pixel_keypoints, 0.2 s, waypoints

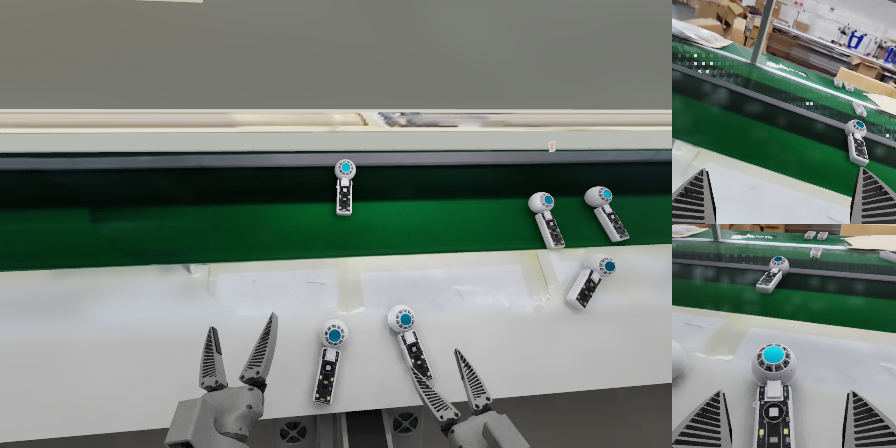R 210 294 609, -27 -51 82, 96 -23 18, 98. L -179 196 557, -6 -69 72, 95 -26 -17, 119. Camera 758, 7 -43 -90

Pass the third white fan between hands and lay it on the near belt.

R632805501568728500622700503
